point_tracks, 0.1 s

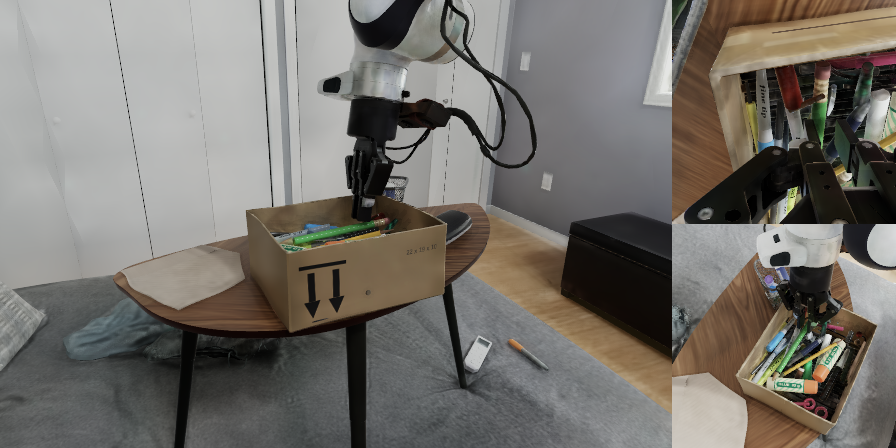R 40 -19 718, -11 98 15, 32 18 -93, 20. Camera 309, -4 -95 -32
0: (371.0, 134.6, 0.700)
1: (356.9, 210.2, 0.737)
2: (366.4, 214.2, 0.700)

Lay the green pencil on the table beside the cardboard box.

0: (372.3, 141.7, 0.703)
1: (356.8, 216.0, 0.742)
2: (366.9, 220.9, 0.705)
